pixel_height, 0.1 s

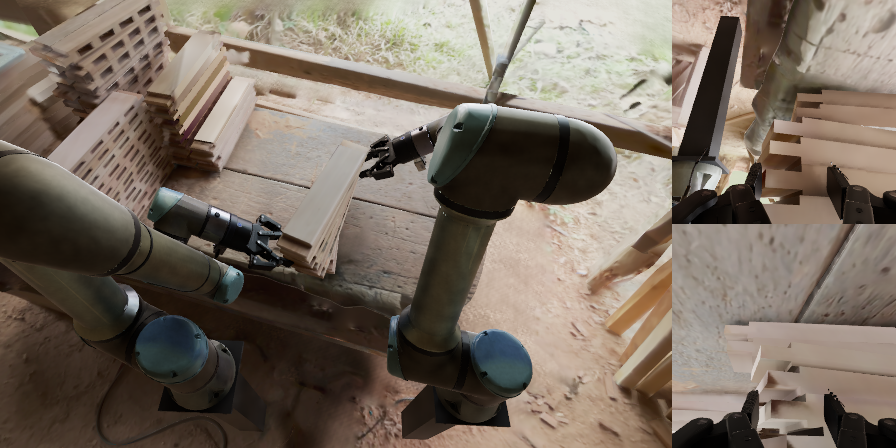R 82 819 754, -82 57 2, -3 0 -100, 56. L -105 816 470, 82 57 -2, 2 1 100, 55. Camera 939, 1 83 56, 100 -1 0

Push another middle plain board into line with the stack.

R363172089500495500499 L290260092500495500499
